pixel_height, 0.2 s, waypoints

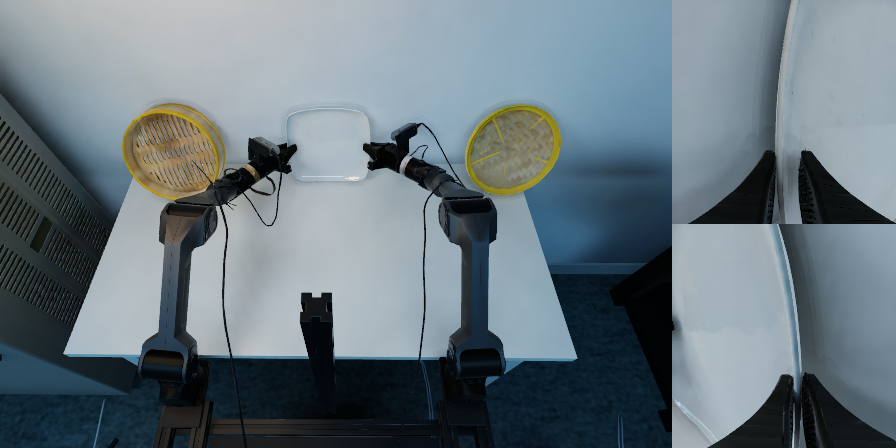R 82 805 801, -70 18 69, 71 19 68, 6. L -143 810 808, 69 5 72, 71 -16 -68, 12. Camera 920, -1 83 55, 100 1 0

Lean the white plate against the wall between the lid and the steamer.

R368147117500501499513 L291147113499501499497
